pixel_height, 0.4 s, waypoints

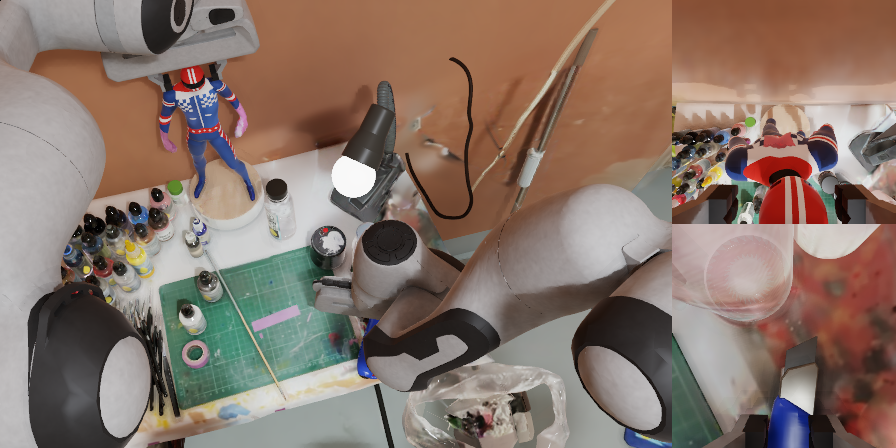R 66 1000 355, 0 100 0, 99 0 -15, 22. L -201 678 589, 1 100 0, 96 0 27, 56. Camera 1020, 0 88 47, 100 0 0

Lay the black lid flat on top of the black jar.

R376317026500500500497 L188075364500502501506
